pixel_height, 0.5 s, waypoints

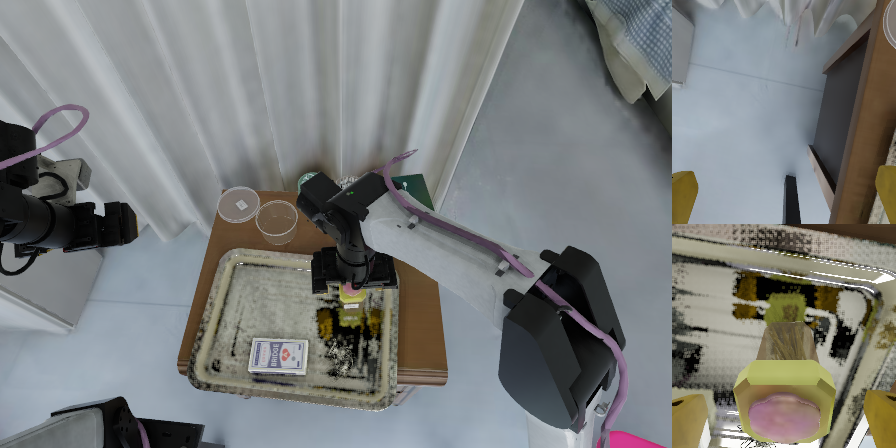R 29 616 261, -1 100 0, 100 1 7, 81. L -375 503 299, -8 91 41, 98 1 18, 93. Camera 697, 0 85 53, 100 0 0

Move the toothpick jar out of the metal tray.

R352291063500500500499 L092234195500500500501
